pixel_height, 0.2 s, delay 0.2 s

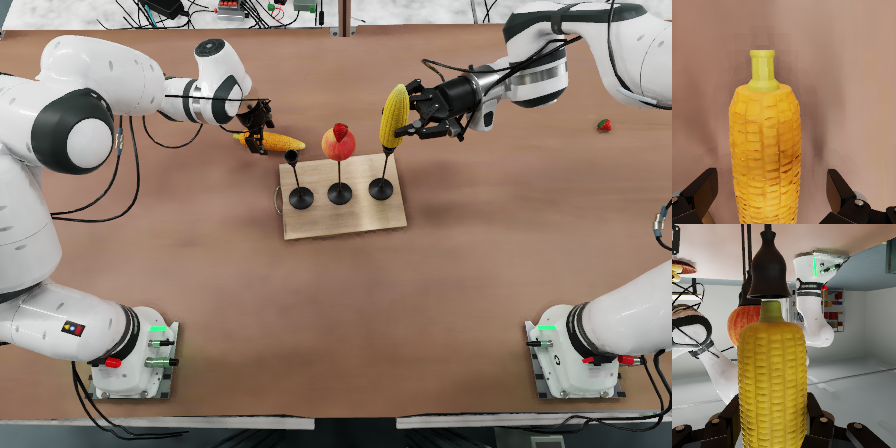R 103 693 492, -92 1 -40, 40 1 -92, 53. L -220 1009 654, 18 98 -3, 15 0 99, 89. Camera 1030, -2 93 36, 100 2 0

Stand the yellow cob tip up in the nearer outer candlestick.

R393122334499500500460 L267142021499500500499
